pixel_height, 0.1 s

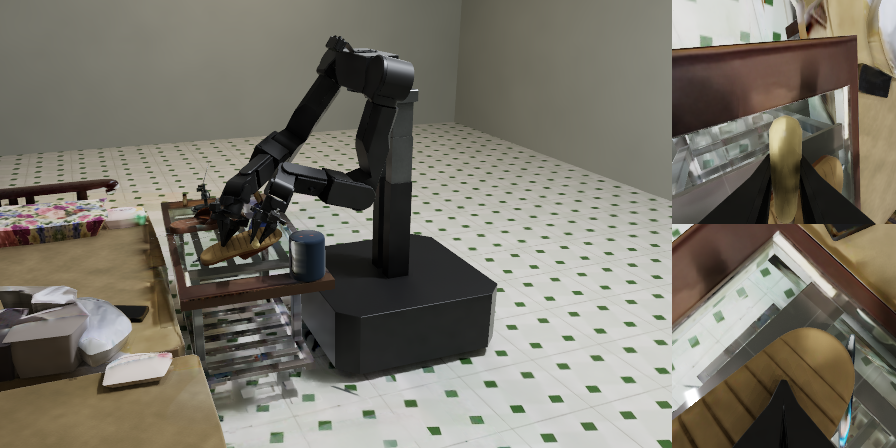R -342 732 1838, -23 85 -48, -90 1 44, 0. L -232 692 1747, -42 85 -31, -87 -48 -12, 20. Base. Camera 794, 0 34 94, 100 0 0

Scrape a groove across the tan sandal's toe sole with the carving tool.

R224244059501501499501 L255240102500500500480
